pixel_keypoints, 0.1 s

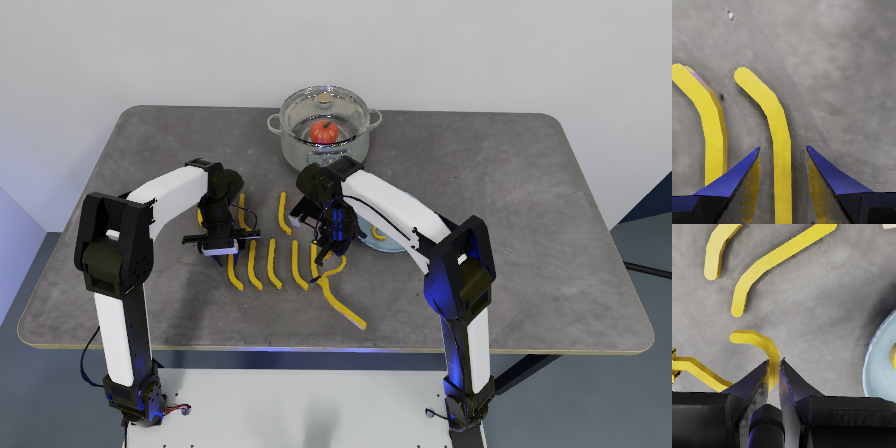R 8 60 863, 0 58 82, 51 -70 50, 6. L -248 87 935, 1 77 63, -99 7 -7, 26. Camera 852, 2 -57 -82

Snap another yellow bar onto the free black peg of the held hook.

R504492500502546502506537498 L385501515383560514405558514
